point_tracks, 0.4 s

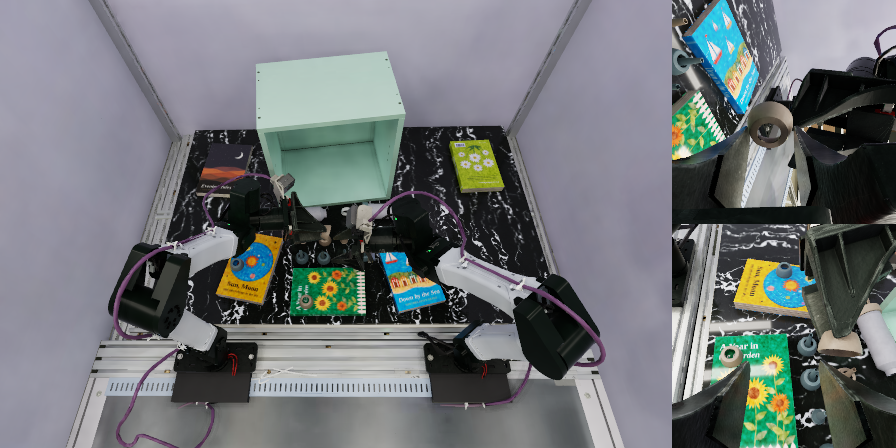R 1 57 854, -97 5 26, 8 -89 45, 55. L -36 19 892, 97 -5 25, 22 -34 -91, 36. Camera 957, -2 -51 -86
0: (387.6, 246.7, 0.823)
1: (335.2, 263.3, 0.838)
2: (337.6, 233.9, 0.871)
10: (271.6, 234.6, 0.862)
11: (323.2, 227.8, 0.867)
12: (319.1, 235.2, 0.918)

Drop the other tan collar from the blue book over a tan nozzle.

0: (363.0, 260.1, 0.816)
1: (322.3, 287.8, 0.863)
2: (322.8, 258.3, 0.900)
10: (265.2, 232.4, 0.854)
11: (314.9, 238.8, 0.894)
12: (306.9, 240.7, 0.931)
